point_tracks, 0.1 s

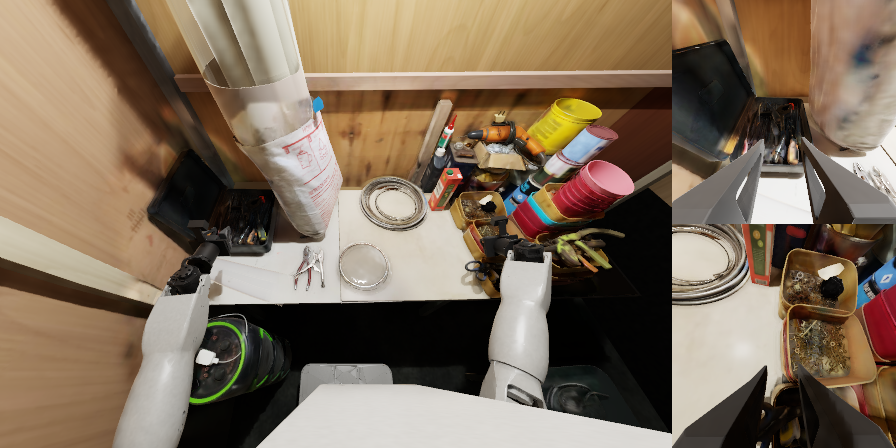R 583 63 822, 11 -14 98, 98 -17 -14, 36. L -385 21 716, -3 -61 79, 100 -2 2, 44. Base. Head 0 56. Camera 872, 0 -56 -83
0: (508.3, 248.4, 0.704)
1: (479.4, 241.6, 0.826)
2: (495.0, 239.3, 0.818)
10: (205.2, 256.5, 0.622)
11: (231.0, 230.1, 0.717)
12: (211.9, 230.6, 0.716)
base: (0.000, 0.000, 0.000)
head: (0.000, 0.974)

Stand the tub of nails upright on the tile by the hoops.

0: (507.1, 247.5, 0.711)
1: (478.7, 240.9, 0.833)
2: (494.1, 238.5, 0.825)
10: (205.2, 256.5, 0.622)
11: (231.2, 230.1, 0.717)
12: (211.8, 230.6, 0.716)
base: (0.000, 0.000, -0.001)
head: (0.000, 0.972)
